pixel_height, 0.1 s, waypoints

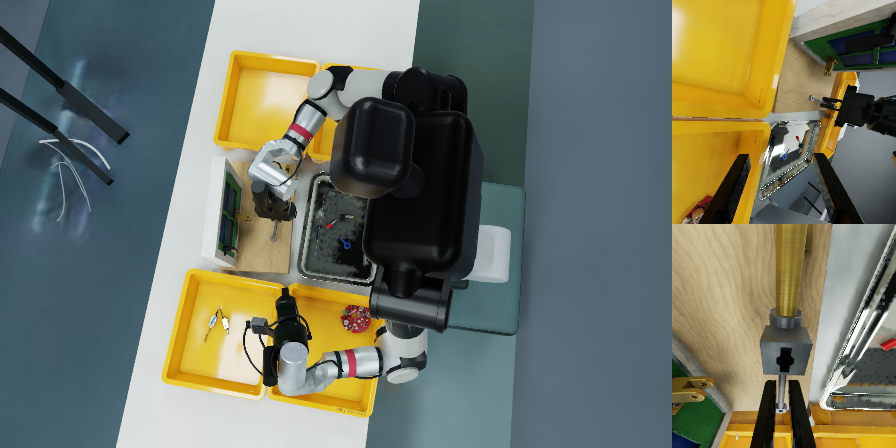R -182 1380 301, -6 97 -22, 99 3 -16, 8. L -137 1312 49, -13 71 69, -14 -70 70, 63. Camera 1457, 0 98 20, 100 0 0

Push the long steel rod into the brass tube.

R277215078501501499492 L288300144500500500499
